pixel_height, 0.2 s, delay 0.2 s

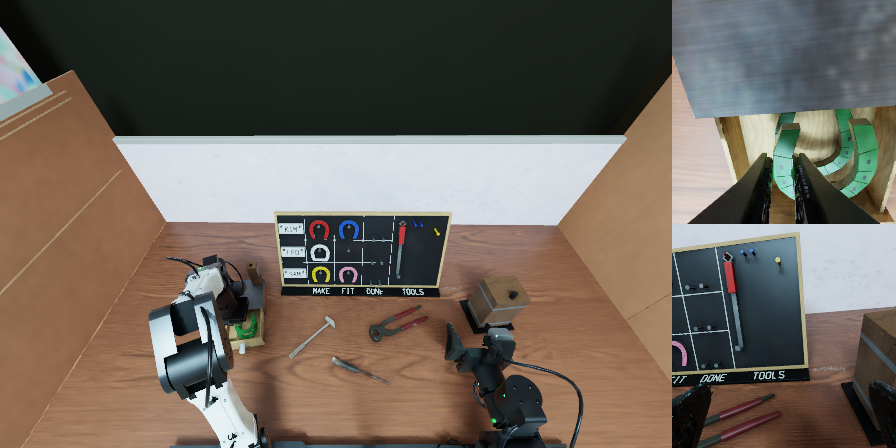R 309 661 282, -3 9 100, 100 10 2, 94. L -314 795 366, -1 100 1, 100 1 6, 11. Camera 849, -1 72 70, 100 2 0

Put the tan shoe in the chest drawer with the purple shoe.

R469329189 L238326033499500500489
